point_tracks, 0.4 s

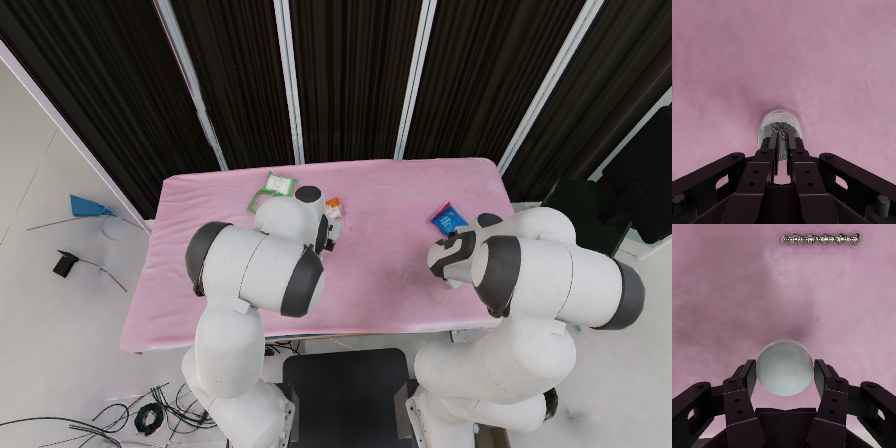R 388 172 1172, 1 54 84, 100 -2 0, 51. L -68 96 1220, 2 54 84, -32 80 -50, 7. Camera 1153, -1 -54 -84
0: (466.6, 260.2, 1.071)
1: (444.6, 277.1, 1.172)
2: (466.4, 276.7, 1.172)
10: (313.5, 234.2, 1.119)
11: (314.5, 255.8, 1.214)
12: (317.3, 249.0, 1.227)

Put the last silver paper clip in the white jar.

0: (448.0, 254.0, 1.064)
1: (433.7, 271.5, 1.165)
2: (443.3, 271.3, 1.165)
10: (313.6, 234.2, 1.121)
11: (313.8, 257.6, 1.212)
12: (318.1, 247.1, 1.233)
